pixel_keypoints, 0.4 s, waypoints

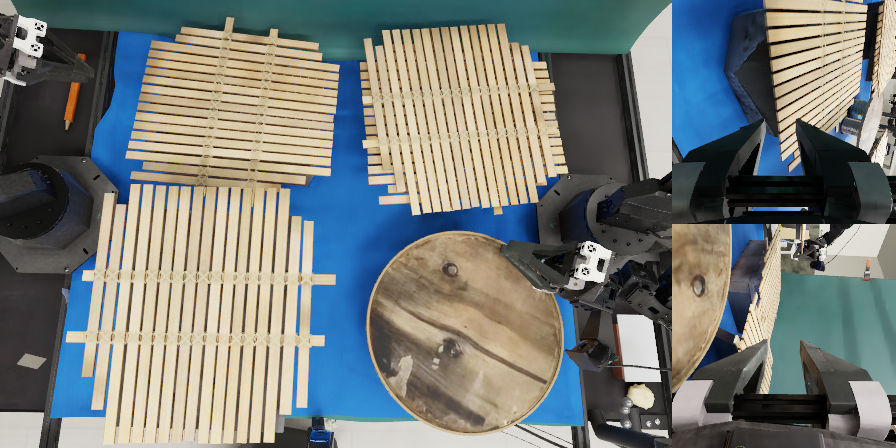R 246 38 618, -94 -32 14, -6 -24 -97, 24. L -387 -232 678, 75 12 65, 66 -4 -75, 25. Camera 791, 5 -23 -97

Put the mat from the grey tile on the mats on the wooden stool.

R664613366565601391562595393 L178237553270269505270287508
